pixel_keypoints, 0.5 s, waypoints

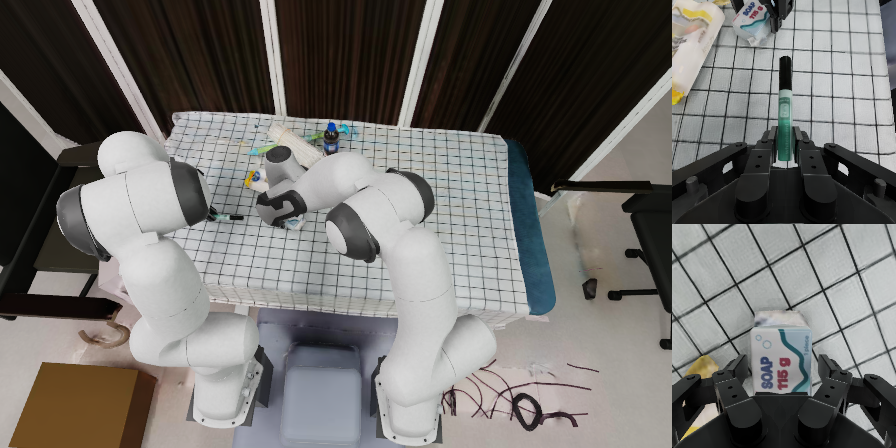R -159 -24 1337, -2 50 87, -54 72 -43, 71. L -391 -31 1241, 44 46 77, -5 87 -49, 15. Camera 1179, 2 -49 -87

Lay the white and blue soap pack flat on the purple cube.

R450459500456484491450494510 L348455500375489503377481497
